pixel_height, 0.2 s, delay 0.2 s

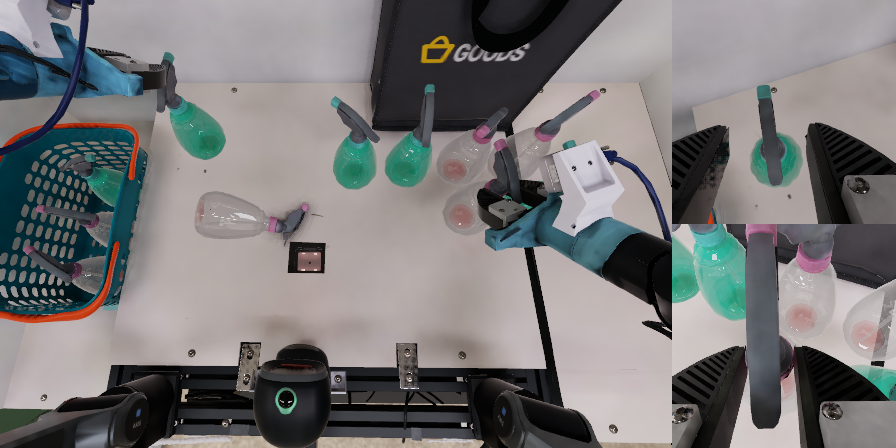R 243 433 173, -24 72 65, 94 1 34, 30. L -283 350 331, 25 71 66, 94 0 -35, 50. Camera 583, -1 96 28, 100 1 0

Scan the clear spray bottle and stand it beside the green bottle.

R499191151501500500470 L138068232501500500500
